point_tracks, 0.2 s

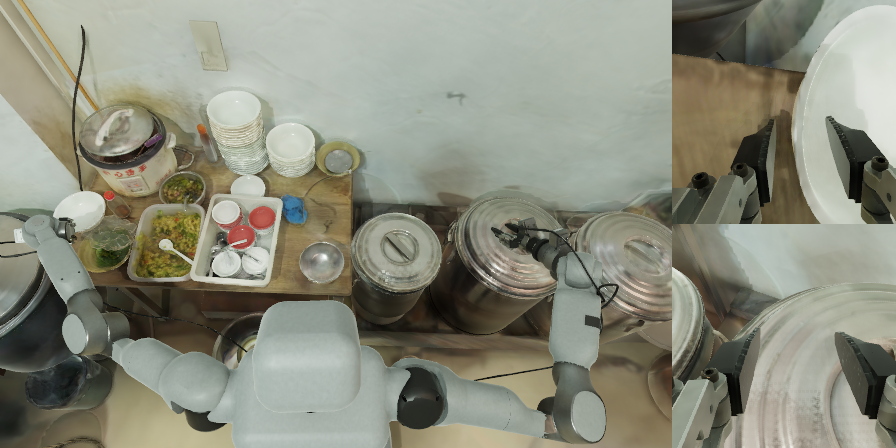R 528 11 1253, -28 -34 90, 94 -29 19, 50. L -901 26 1344, -32 1 95, -7 -100 -1, 32. Camera 1246, 3 -50 -87
0: (527.3, 241.7, 1.146)
1: (490.9, 230.7, 1.247)
2: (509.5, 224.4, 1.260)
10: (62.6, 231.9, 1.230)
11: (74.1, 224.1, 1.344)
12: (75.3, 239.0, 1.344)

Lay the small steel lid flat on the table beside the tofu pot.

0: (506.7, 242.4, 1.143)
1: (469.6, 233.5, 1.240)
2: (487.3, 225.1, 1.257)
10: (61.6, 232.0, 1.220)
11: (73.3, 224.3, 1.333)
12: (74.4, 239.8, 1.334)
